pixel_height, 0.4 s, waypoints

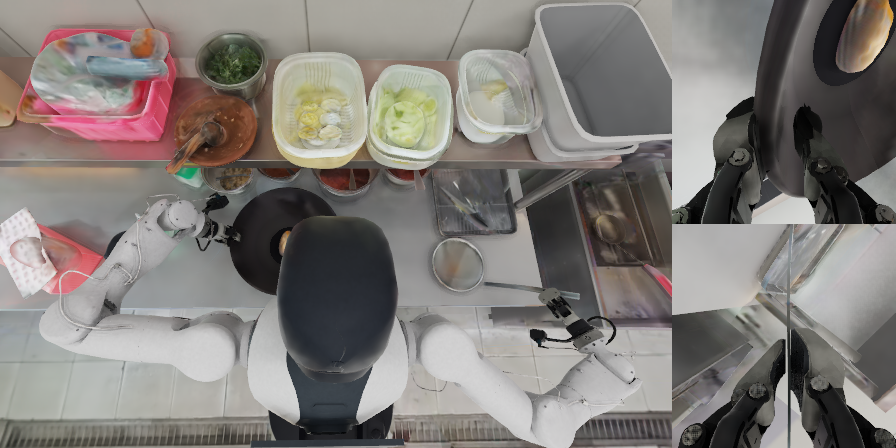R 677 986 102, -31 42 85, -63 -77 14, 3. L -325 1013 284, 45 89 0, 89 -45 0, 13. Camera 1114, 1 95 32, 100 -1 0

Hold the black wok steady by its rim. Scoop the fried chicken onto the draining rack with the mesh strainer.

R546288163500497500497 L238239101500500500487
